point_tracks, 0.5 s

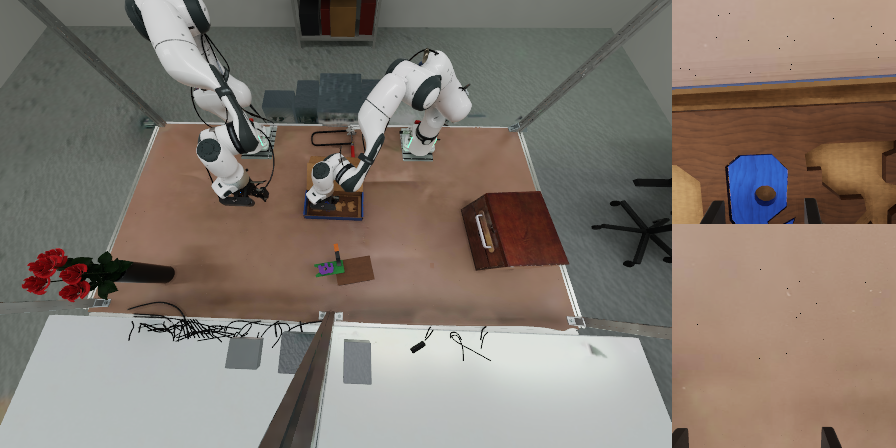R -364 -112 907, 1 31 95, -100 -3 2, 75. L -52 -112 1096, 1 29 96, -100 -8 3, 46. Camera 1063, -1 -31 -95
0: (245.4, 187.0, 0.793)
1: (267.3, 199.9, 0.906)
2: (246.9, 199.4, 0.908)
10: (325.3, 194.5, 0.981)
11: (320.7, 203.5, 1.097)
12: (332.5, 204.4, 1.095)

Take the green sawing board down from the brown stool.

0: (245.4, 187.0, 0.793)
1: (267.3, 199.8, 0.906)
2: (247.0, 199.3, 0.908)
10: (326.8, 186.7, 0.957)
11: (322.1, 197.0, 1.073)
12: (334.3, 197.8, 1.070)
